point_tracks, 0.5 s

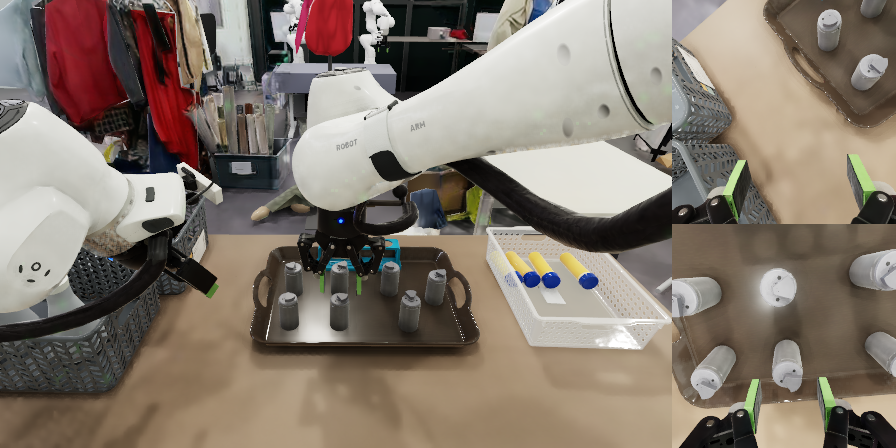R 7 104 685, -1 86 51, 100 4 -6, 54. L -227 84 625, 20 50 84, 84 35 -41, 85. Camera 532, 0 -86 -51
0: (341.2, 224.7, 0.624)
1: (318.6, 284.1, 0.687)
2: (362.1, 286.5, 0.682)
10: (143.5, 242.7, 0.523)
11: (214.6, 292.2, 0.603)
12: (167.7, 264.7, 0.646)

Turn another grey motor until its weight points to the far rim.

0: (339.8, 225.1, 0.624)
1: (317.6, 284.2, 0.688)
2: (360.8, 287.1, 0.682)
